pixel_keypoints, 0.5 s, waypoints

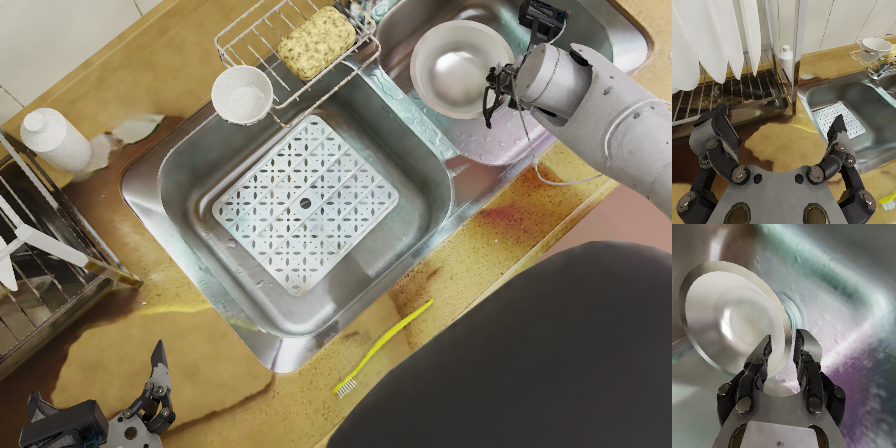R 275 -224 1201, -8 -18 98, 93 34 14, 31. L -249 149 780, -38 -81 45, 92 -39 9, 121. Camera 1175, 0 -21 -98

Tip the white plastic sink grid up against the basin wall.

R696290482654282483686301484
